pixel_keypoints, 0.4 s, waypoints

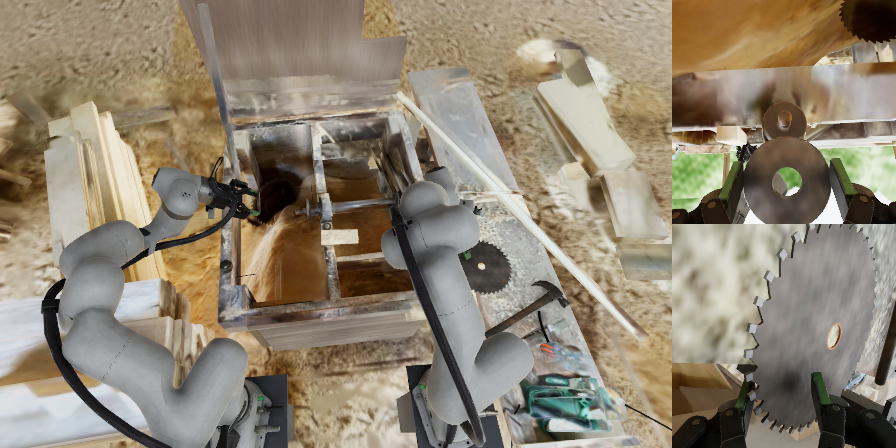R 463 111 1379, 38 86 34, 39 19 -90, 54. L -281 -72 1345, 79 21 58, -12 -87 48, 77. Camera 1230, -1 -49 -87

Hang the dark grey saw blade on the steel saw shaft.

R616503500623544483627546518 L390458500422461493422480507
